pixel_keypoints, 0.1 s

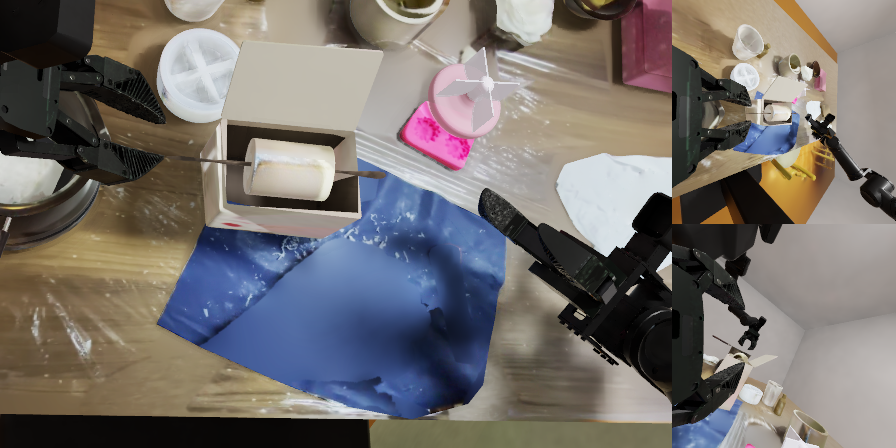R 150 -22 772, -69 -52 -51, -37 -36 86, 95. L -152 -71 684, 53 19 83, 0 98 -22, 29. Camera 853, 31 -18 -93

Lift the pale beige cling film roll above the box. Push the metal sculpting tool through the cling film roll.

R728559500693497503629438497 L189303494310418495313325496
